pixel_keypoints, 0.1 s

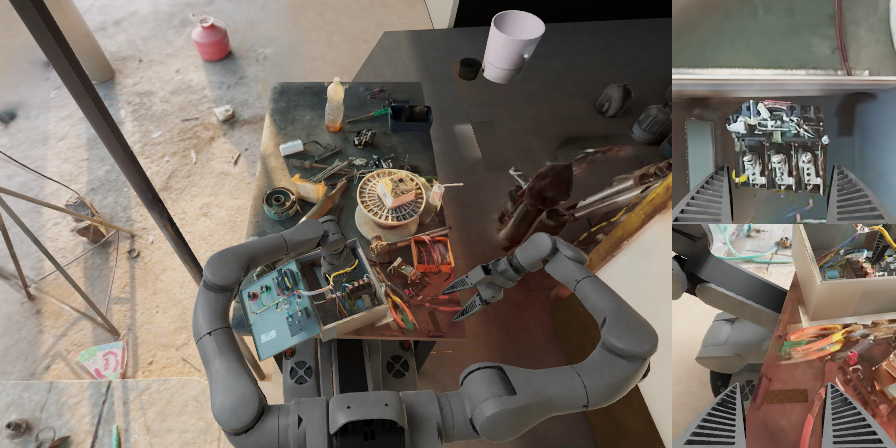R 356 249 1257, -56 57 61, -23 -81 55, 79. L 16 174 1436, 10 45 89, 93 -37 8, 95. Camera 1323, -2 -56 -83

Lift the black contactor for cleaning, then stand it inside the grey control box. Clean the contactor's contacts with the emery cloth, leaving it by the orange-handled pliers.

R645593500622645498608597502 L500553494521562494487582495
